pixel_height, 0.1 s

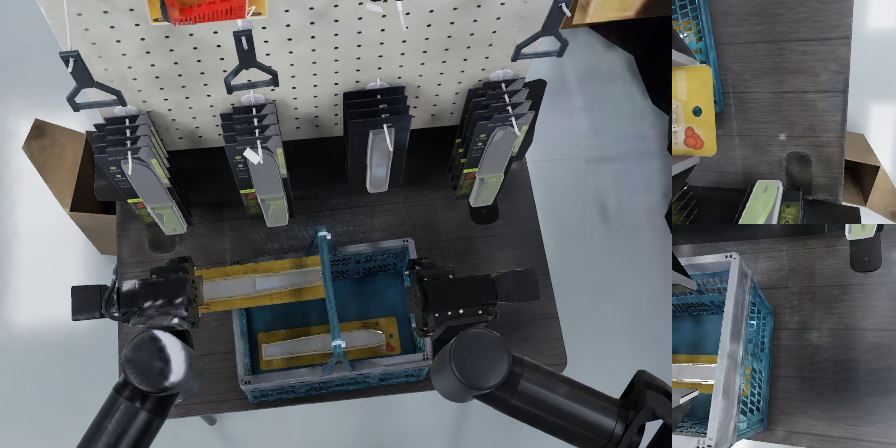R 123 1209 338, -13 96 25, 13 27 -96, 73. L -222 1211 346, 1 96 29, -12 -29 95, 64. Camera 1412, 0 94 35, 100 0 0

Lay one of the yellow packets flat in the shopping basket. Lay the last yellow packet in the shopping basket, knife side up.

R435294214502499503501 L208290201500501501489
